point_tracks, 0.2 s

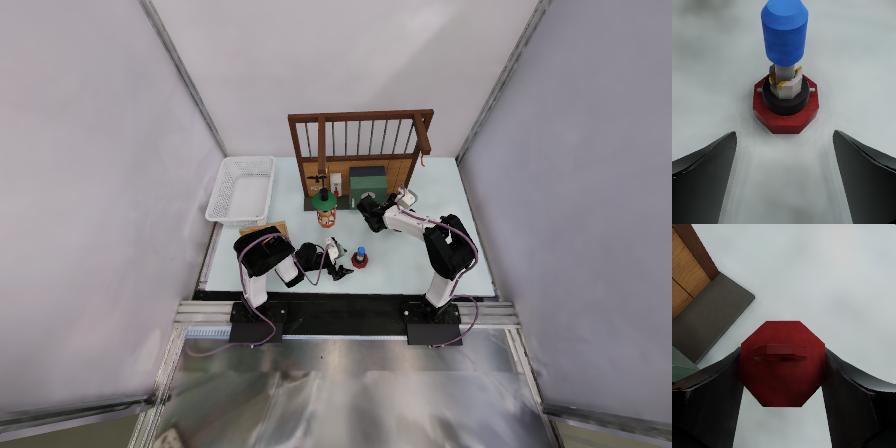R 262 -39 983, 74 -34 58, 62 67 -40, 57. L 45 142 984, 94 -12 32, 27 83 -49, 84. Camera 961, -2 -50 -86
0: (383.9, 224.4, 0.913)
1: (396.2, 207.5, 0.998)
2: (410.7, 220.6, 0.967)
10: (317.8, 265.7, 0.945)
11: (351.5, 272.8, 0.958)
12: (343.6, 248.7, 1.009)

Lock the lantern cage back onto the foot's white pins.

0: (386.9, 222.3, 0.851)
1: (399.8, 205.8, 0.933)
2: (408.0, 211.5, 0.920)
10: (317.8, 265.7, 0.945)
11: (351.5, 272.9, 0.958)
12: (343.6, 248.7, 1.009)
